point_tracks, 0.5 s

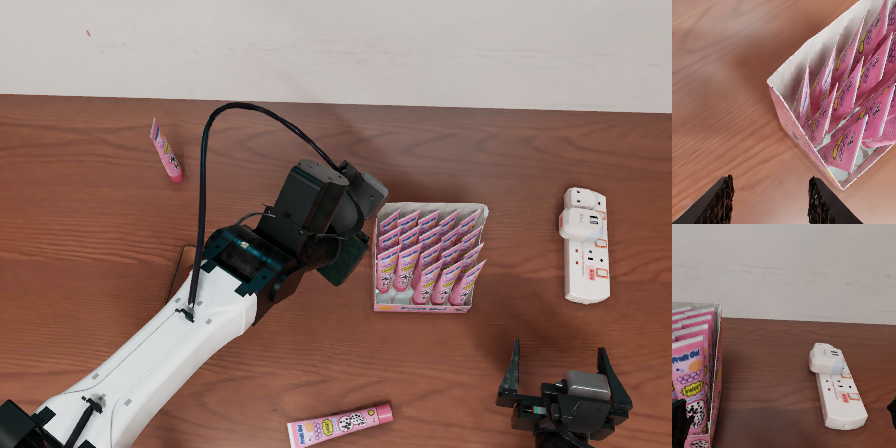R 272 161 680, 16 -86 49, 98 7 -20, 96. L 15 9 751, 42 -12 90, 73 63 -26, 33. Camera 878, 0 -44 -90
0: (561.5, 459.6, 0.621)
1: (508.7, 350.1, 0.692)
2: (608.5, 361.0, 0.668)
10: (305.9, 243.7, 0.643)
11: (361.9, 243.0, 0.744)
12: (332.9, 218.3, 0.758)

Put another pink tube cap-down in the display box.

0: (561.6, 459.6, 0.621)
1: (508.7, 350.2, 0.692)
2: (608.5, 360.9, 0.669)
10: (262.3, 220.0, 0.641)
11: (323.4, 214.8, 0.743)
12: (292.1, 192.9, 0.755)
